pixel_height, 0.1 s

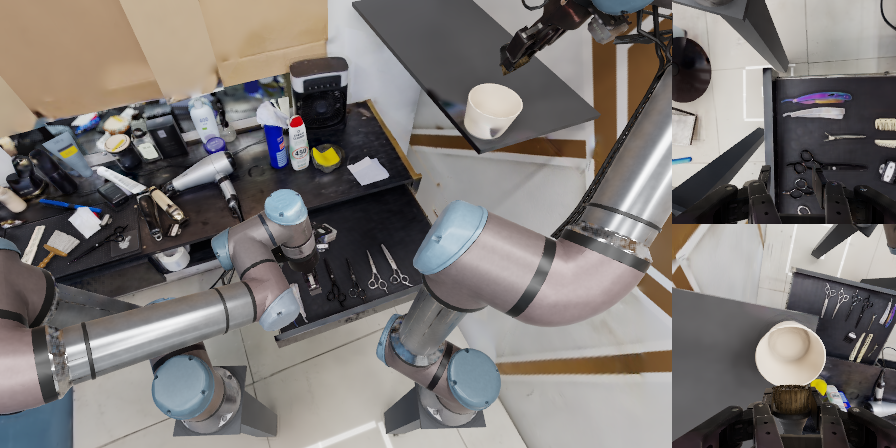R 358 427 656, -18 94 29, -85 0 -52, 39. L -50 881 383, 15 98 -9, -31 13 94, 45. Camera 1035, 1 84 54, 100 -1 0

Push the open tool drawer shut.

R517060608500500500461 L323316079515498519499
